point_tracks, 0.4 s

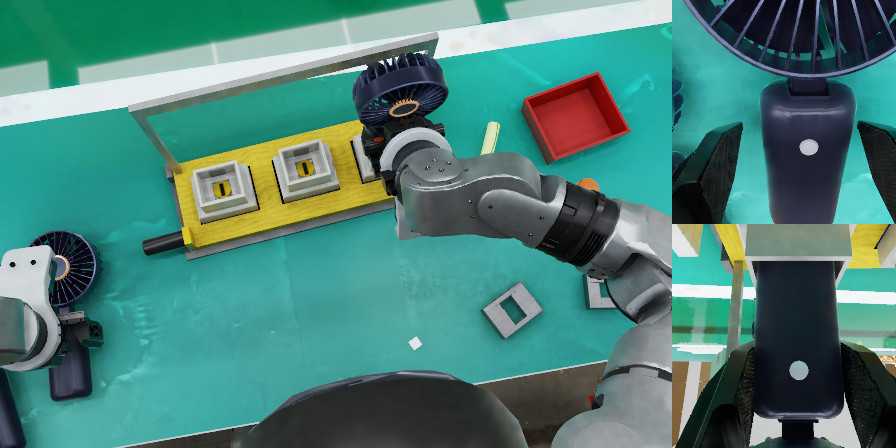R 59 -102 667, -16 -46 87, -97 23 -6, 40. L -296 126 704, -1 23 97, 99 -15 5, 64. Camera 731, 0 -25 -97
0: (424.5, 171.0, 0.562)
1: (419.6, 119.9, 0.669)
2: (364.2, 132.6, 0.665)
10: (16.9, 330.2, 0.587)
11: (106.8, 331.7, 0.706)
12: (29.8, 343.5, 0.702)

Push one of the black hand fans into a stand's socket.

0: (423.3, 173.6, 0.566)
1: (430.0, 121.6, 0.673)
2: (352.8, 140.3, 0.669)
10: (17.2, 330.3, 0.587)
11: (81.6, 335.6, 0.705)
12: (55.5, 339.6, 0.704)
